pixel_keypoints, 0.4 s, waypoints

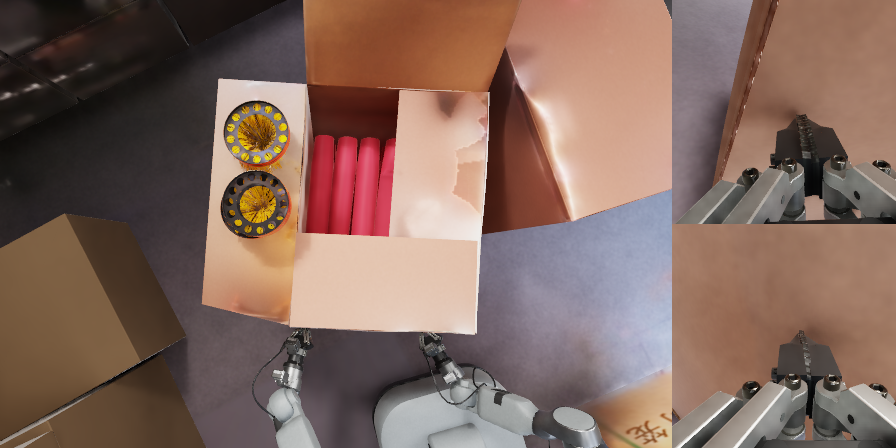R 297 345 1382, -45 -81 37, 78 -56 -27, 0. L -99 318 1307, 22 -81 54, 93 0 -38, 0. Camera 1794, 0 -8 -100

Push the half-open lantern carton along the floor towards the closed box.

R597683500577640500582636500 L463686502475636502470635502
